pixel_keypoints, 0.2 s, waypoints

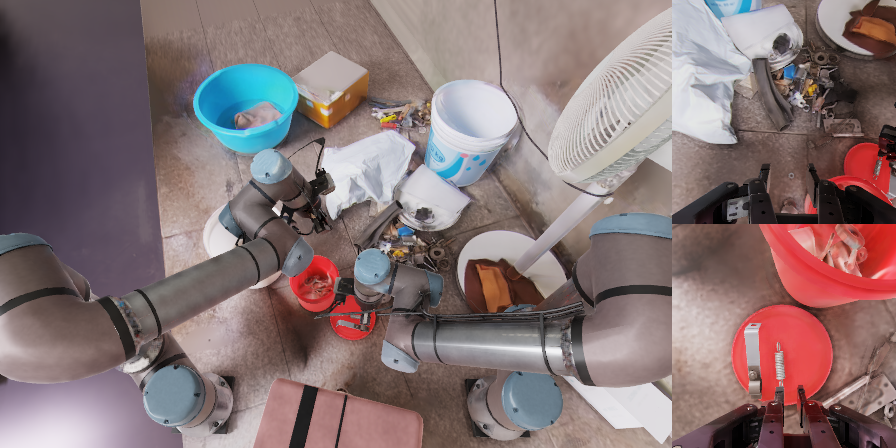R 89 248 1054, 4 52 85, 18 -84 51, 16. L -31 -5 1016, 35 38 86, 34 81 -49, 40. Camera 1086, 0 -52 -85

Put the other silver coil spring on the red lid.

R545563511542599507544579511 L471470500491508502486487498
